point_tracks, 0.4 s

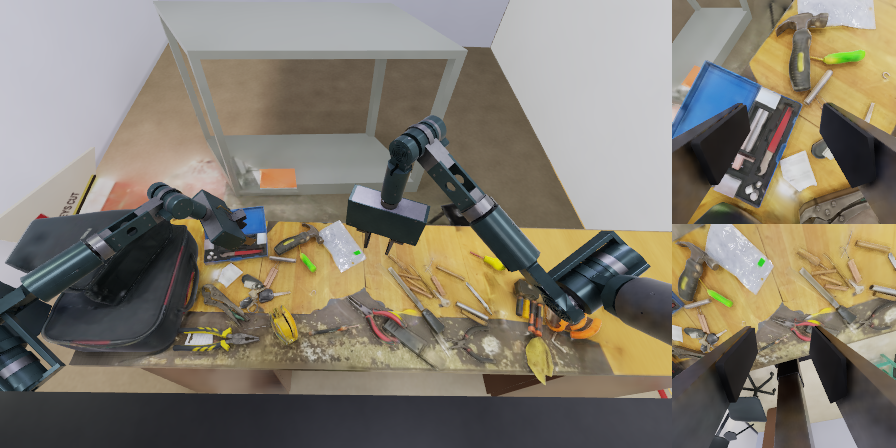R 95 47 731, -4 57 82, 94 30 -16, 42. L -255 25 904, 37 31 88, 54 69 -47, 55. Base. Camera 889, 3 -57 -82
0: (386.4, 213.5, 0.633)
1: (364.7, 240.6, 0.737)
2: (391.0, 248.9, 0.726)
10: (216.0, 219.4, 0.799)
11: (251.2, 242.6, 0.886)
12: (240.4, 223.8, 0.922)
base: (0.000, 0.000, 0.000)

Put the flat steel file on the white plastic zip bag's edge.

0: (386.5, 213.1, 0.633)
1: (364.7, 240.4, 0.736)
2: (390.9, 248.5, 0.727)
10: (214.7, 218.6, 0.797)
11: (249.9, 241.8, 0.885)
12: (239.3, 223.2, 0.920)
base: (0.000, 0.000, 0.001)
